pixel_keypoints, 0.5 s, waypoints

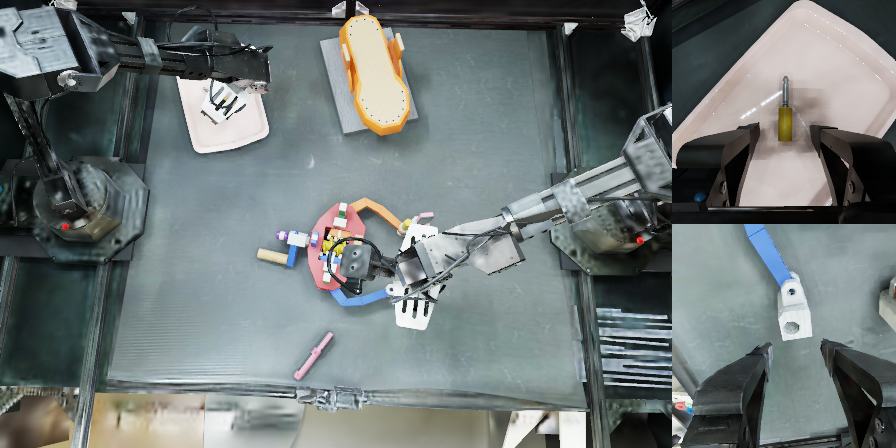R 126 103 851, 0 27 96, 18 -95 26, 37. L -218 -243 1019, -45 -4 89, 55 -80 24, 43. Camera 937, 1 -28 -96

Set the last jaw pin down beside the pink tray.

R589576500574619501579571499 L405296504391309498385320509
